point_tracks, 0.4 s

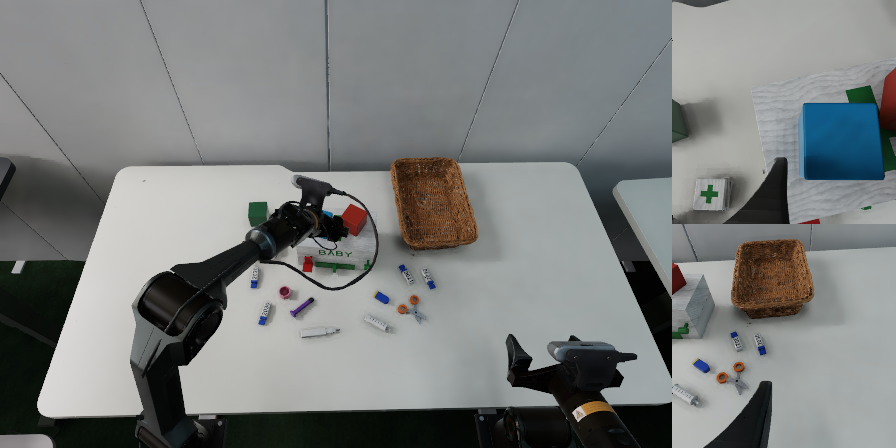R 343 198 684, -3 -45 89, 100 4 5, 98. L -41 -5 953, 17 -2 98, 95 26 -16, 78. Camera 963, 1 -55 -84
0: (584.8, 405.1, 0.577)
1: (508.7, 343.3, 0.681)
2: (578.2, 344.9, 0.687)
10: (305.3, 223.2, 0.835)
11: (338.5, 227.7, 0.945)
12: (298.1, 216.4, 0.961)

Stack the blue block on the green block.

10: (306.7, 223.4, 0.862)
11: (338.6, 227.7, 0.973)
12: (299.3, 216.8, 0.988)
